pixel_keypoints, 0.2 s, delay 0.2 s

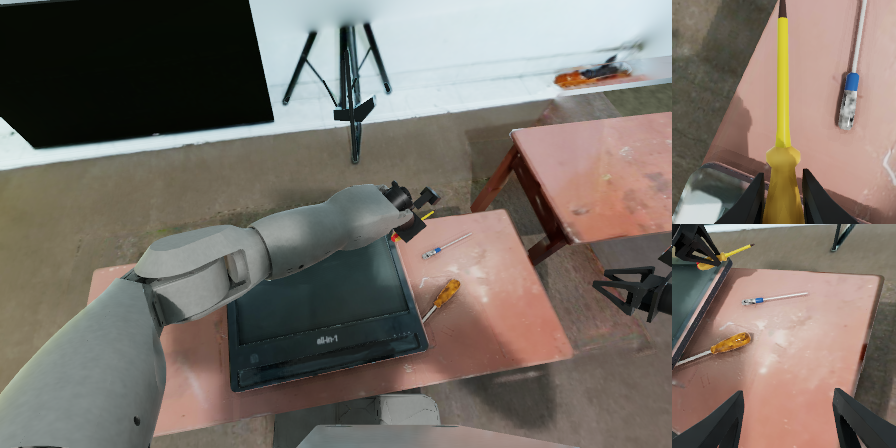R 566 118 697, -58 -23 78, 81 -29 51, 55. L 194 13 898, 34 27 90, 57 70 -43, 23. Base. Camera 898, 0 -47 -88

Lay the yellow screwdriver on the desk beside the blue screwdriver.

R846619500759594497775573502 L575486571581512567577504556 B500500500
